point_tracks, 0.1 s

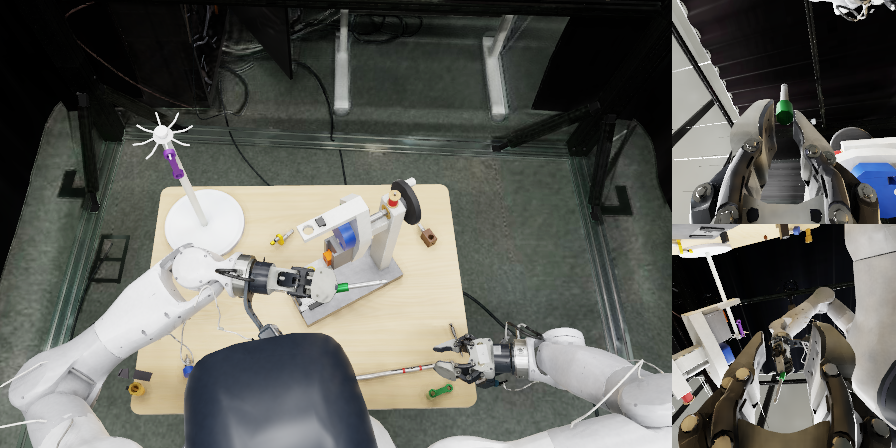R 208 276 1068, -96 7 28, -11 80 -59, 36. L -4 111 905, 98 12 -12, 9 23 97, 14. Camera 1255, 2 -44 -90
0: (498.3, 358.1, 1.034)
1: (437.3, 345.4, 1.084)
2: (437.4, 371.2, 1.051)
10: (267.1, 278.5, 0.920)
11: (334.8, 289.0, 0.921)
12: (332.8, 286.8, 0.888)

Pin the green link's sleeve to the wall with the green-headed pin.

0: (502.4, 369.8, 1.031)
1: (444.8, 359.2, 1.105)
2: (444.3, 385.7, 1.075)
10: (267.1, 278.5, 0.919)
11: (334.4, 288.5, 0.914)
12: (333.3, 287.2, 0.895)
